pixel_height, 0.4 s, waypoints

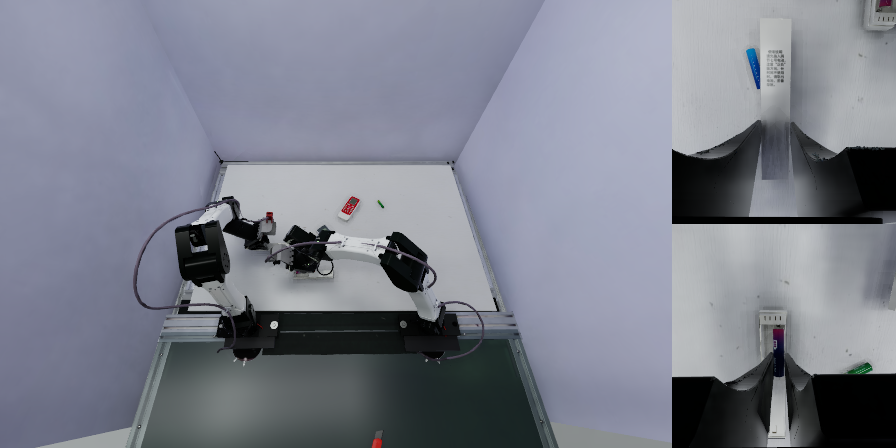R -117 914 357, -50 86 -2, -5 0 100, 9. L -255 899 454, 68 73 2, 4 0 -100, 26. Camera 957, 1 85 52, 100 -1 0

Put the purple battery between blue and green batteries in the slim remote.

R303271040500500499491 L267245058500500500474
